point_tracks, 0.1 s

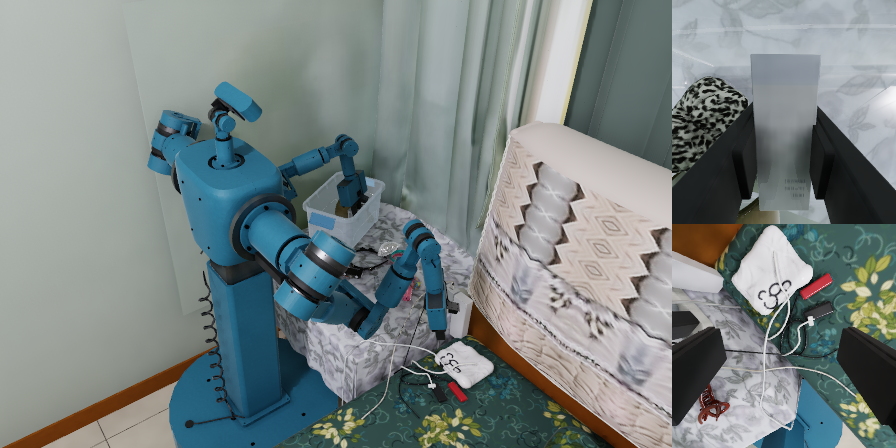R 287 276 1625, 21 72 66, -10 69 -72, 72. L 83 -37 2256, 20 87 46, -49 49 -72, 23. Camera 1314, 0 -83 -56
0: (436.1, 296.5, 1.545)
1: (439.9, 311.2, 1.658)
2: (440.7, 338.3, 1.592)
10: (352.1, 186.2, 2.201)
11: (355.2, 217.1, 2.240)
12: (360.5, 211.6, 2.271)

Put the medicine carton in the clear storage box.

0: (436.2, 296.5, 1.545)
1: (439.9, 311.1, 1.658)
2: (440.8, 338.2, 1.592)
10: (351.7, 191.0, 2.212)
11: (355.0, 221.4, 2.253)
12: (359.9, 216.2, 2.282)
